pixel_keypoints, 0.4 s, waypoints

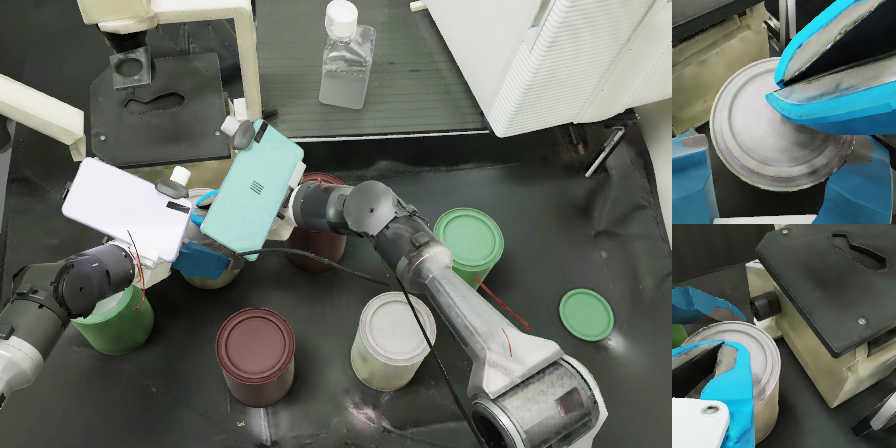R -187 -17 865, -80 -2 60, 37 -81 46, 0. L -206 23 897, 27 -18 95, 89 43 -17, 94. Camera 923, 7 -48 -88

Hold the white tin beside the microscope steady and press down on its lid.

R429470477364482481371465482 L313551499393549498325496499
